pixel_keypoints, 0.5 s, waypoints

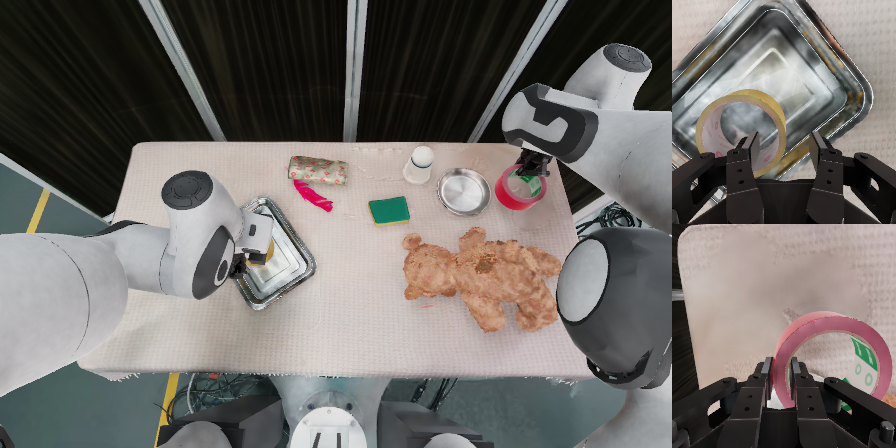R 436 -135 844, 1 35 94, -5 94 -35, 14. L -199 73 800, 1 37 93, -13 92 -37, 45. Camera 846, -1 -36 -93

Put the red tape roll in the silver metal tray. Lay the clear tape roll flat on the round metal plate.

R713370500684409497686420503 L399528535411571533416535528
